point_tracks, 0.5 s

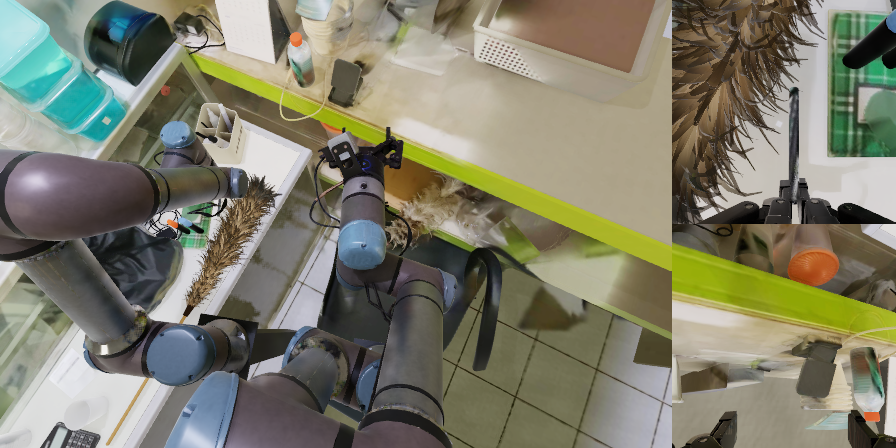R 64 -200 726, 7 -80 60, -100 -3 9, 87. L -386 -119 1124, 2 32 95, -100 -3 3, 8. Camera 1077, -7 -29 -95
0: (364.4, 169.9, 0.654)
1: (391.0, 130.7, 0.721)
2: (340.8, 130.6, 0.731)
10: (205.7, 171.1, 1.010)
11: (215.3, 188.0, 1.124)
12: (223.6, 188.2, 1.124)

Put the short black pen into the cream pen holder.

0: (364.4, 169.8, 0.654)
1: (391.1, 130.6, 0.721)
2: (340.6, 130.5, 0.731)
10: (230.9, 145.0, 0.926)
11: (227.3, 146.6, 1.036)
12: (233.7, 144.6, 1.040)
